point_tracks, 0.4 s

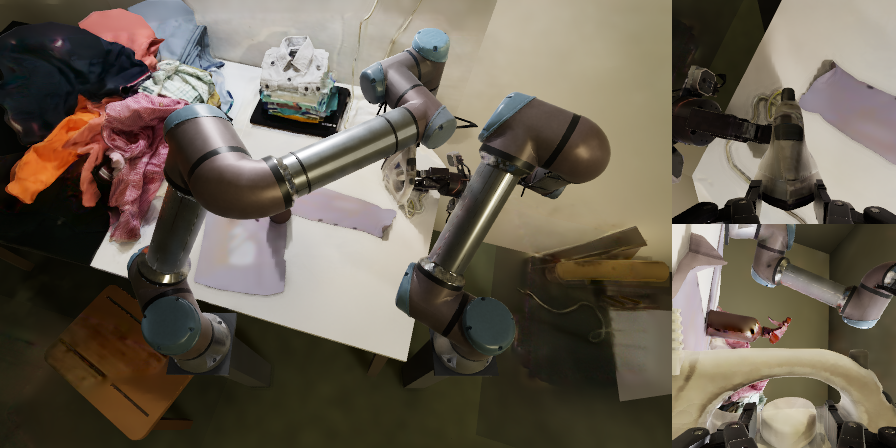R 219 -139 1140, -96 -12 -25, 28 -30 -91, 56. L 199 -223 1046, 1 47 88, -99 14 -6, 44. Camera 1053, -2 -47 -88
0: (445.0, 183.3, 1.170)
1: (403.8, 182.4, 1.174)
2: (415.2, 172.1, 1.105)
10: (415.8, 111.1, 0.940)
11: (397.0, 144.4, 1.045)
12: (419.7, 141.5, 1.048)

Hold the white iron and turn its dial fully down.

0: (450.7, 178.4, 1.135)
1: (408.0, 181.5, 1.173)
2: (412.7, 171.8, 1.100)
10: (415.8, 111.1, 0.940)
11: (404.1, 143.5, 1.046)
12: (412.6, 142.4, 1.047)
